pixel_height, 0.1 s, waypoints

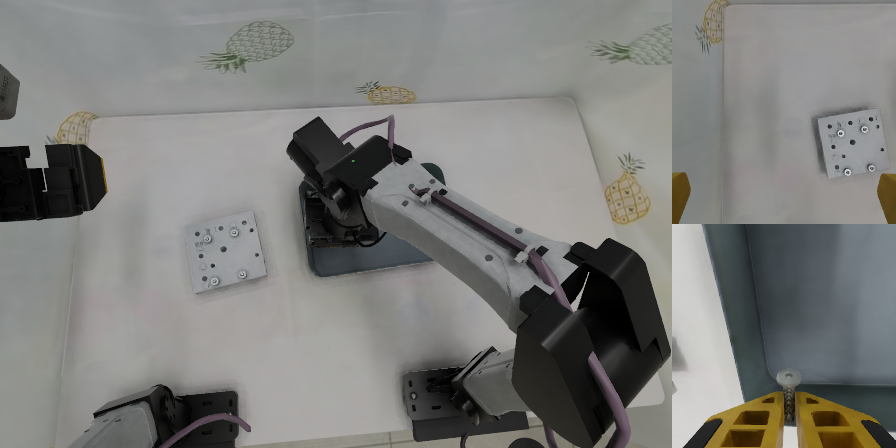R 20 618 179, -13 99 0, 99 13 8, 4. L -288 387 169, -4 89 45, 100 0 9, 94. Camera 702, 4 95 31, 100 -4 0

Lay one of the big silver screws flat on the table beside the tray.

R351283107502501492496 L035179315
